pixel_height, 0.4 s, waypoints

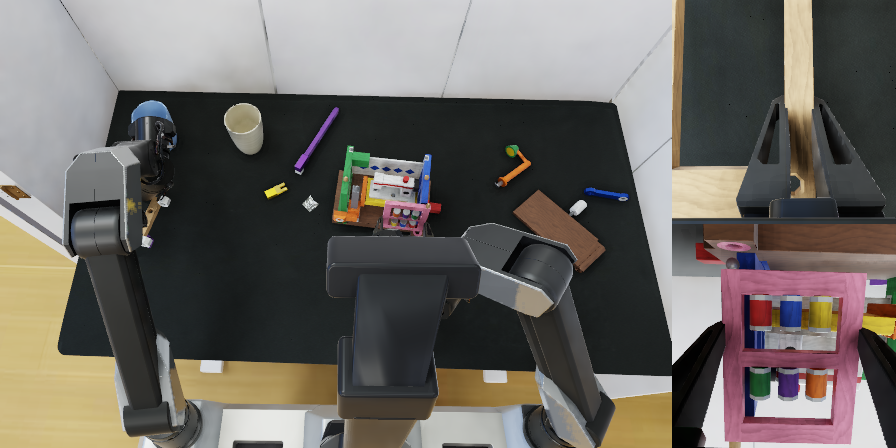R 124 887 374, 11 51 85, -99 0 13, 83. L -423 895 439, -57 81 12, 25 3 97, 16. Camera 968, -1 92 39, 100 1 0

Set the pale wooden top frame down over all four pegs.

R404224082501500500459 L150157173503556496484
